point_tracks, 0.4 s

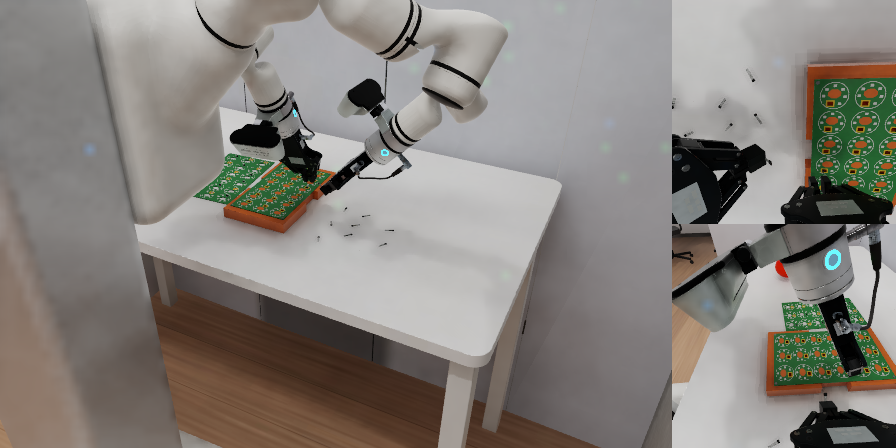R -18 -66 1158, -62 44 65, 45 -49 75, 1. L -54 -96 1233, 29 58 76, -89 -14 44, 9. Camera 642, 0 -84 -54
0: (368.3, 156.2, 1.080)
1: (324.0, 191.2, 1.150)
2: (329.2, 186.2, 1.166)
10: (288.5, 134.8, 1.142)
11: (303.0, 175.3, 1.239)
12: (315.6, 176.9, 1.227)

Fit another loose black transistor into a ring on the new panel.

0: (367.5, 156.5, 1.082)
1: (322.8, 190.8, 1.152)
2: (327.7, 186.1, 1.167)
10: (261.2, 130.5, 1.110)
11: (303.5, 171.6, 1.178)
12: (314.0, 165.6, 1.159)
